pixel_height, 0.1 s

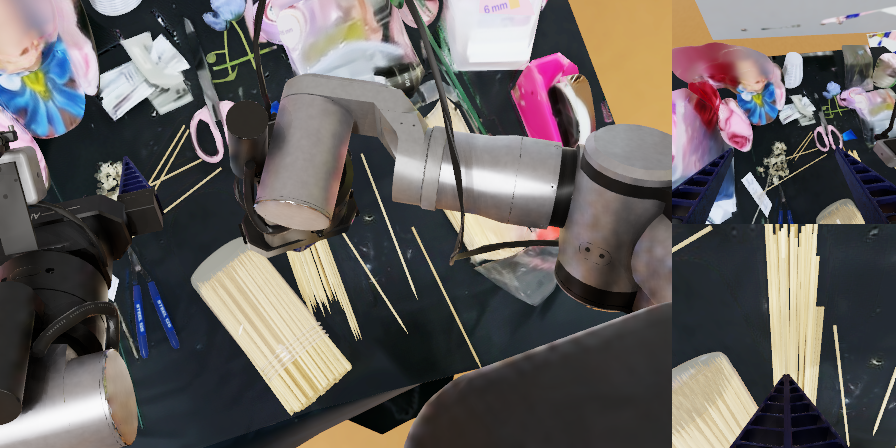R -41 981 189, -10 99 -4, 93 11 34, 1. L -244 765 211, -15 58 80, 98 -3 21, 103. Camera 1009, 0 98 21, 100 0 0

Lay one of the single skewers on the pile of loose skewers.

R300244027500500500499
